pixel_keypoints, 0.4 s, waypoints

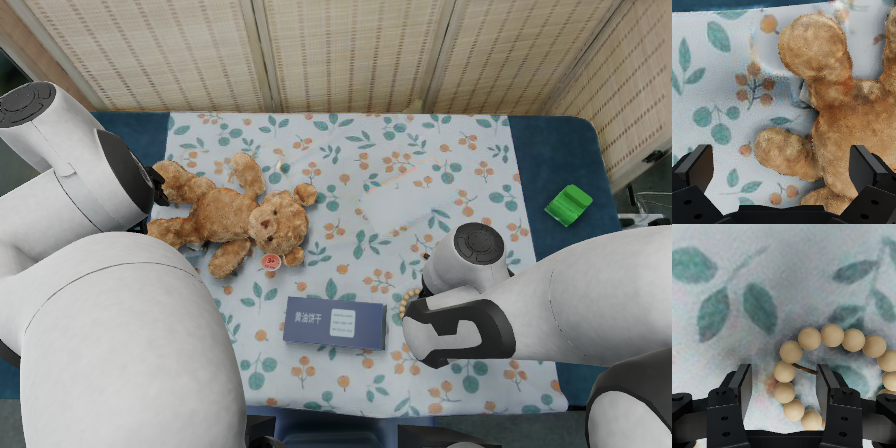R 200 152 856, 0 38 92, -66 69 -29, 42. L -321 4 709, 0 39 92, 10 -92 39, 84. Camera 868, -1 -39 -92

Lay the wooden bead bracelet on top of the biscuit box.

R605583497595599490589611504 L276442508319453505303528509
